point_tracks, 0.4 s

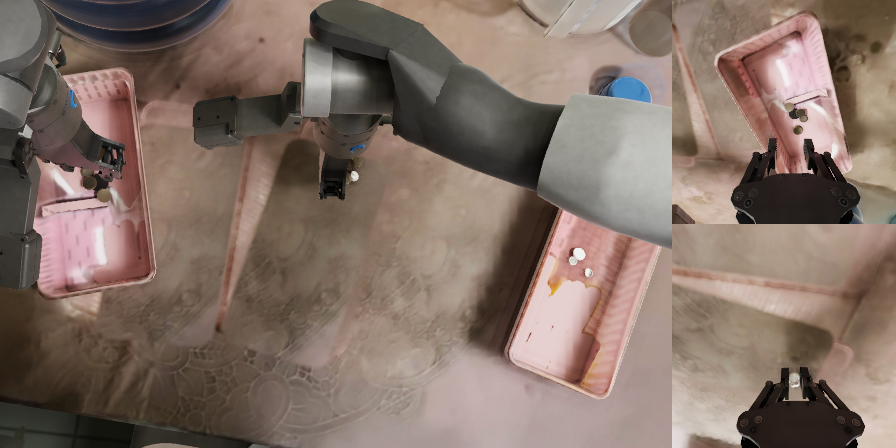R -9 -56 852, -8 21 97, -1 -98 21, 13. L -242 -56 758, -7 20 98, -97 -23 -2, 32. Camera 847, 8 -19 -98
0: (337.3, 137.3, 0.735)
1: (328.3, 187.2, 0.848)
2: (328.1, 158.1, 0.855)
10: (53.4, 126.9, 0.641)
11: (62.2, 160.3, 0.757)
12: (114.4, 172.5, 0.759)

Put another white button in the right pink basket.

0: (344.3, 114.6, 0.680)
1: (334.2, 167.4, 0.794)
2: (333.9, 140.8, 0.800)
10: (66.4, 122.8, 0.639)
11: (73.9, 154.2, 0.756)
12: (124.7, 172.2, 0.756)
